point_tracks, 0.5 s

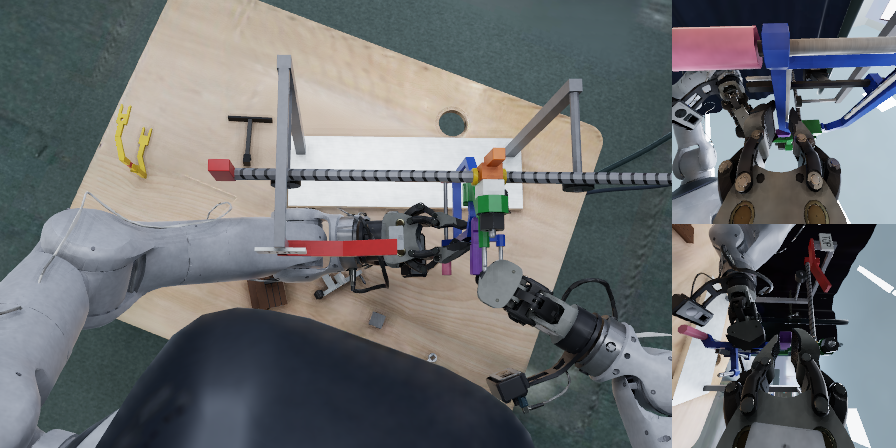R 186 67 824, -86 -50 7, -2 -10 -99, 15. L 178 14 895, 96 -6 -27, -2 -99 16, 14. Camera 1092, 0 -16 -99
0: (569.9, 327.2, 0.816)
1: (481.9, 278.3, 0.841)
2: (487.7, 277.7, 0.806)
10: (380.9, 239.2, 0.928)
11: (466.8, 221.8, 0.898)
12: (468.1, 246.9, 0.892)

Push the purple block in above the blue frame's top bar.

0: (571.0, 317.4, 0.813)
1: (483.3, 269.1, 0.836)
2: (486.0, 267.9, 0.817)
10: (380.9, 239.1, 0.927)
11: (467.2, 226.9, 0.897)
12: (467.9, 241.5, 0.893)
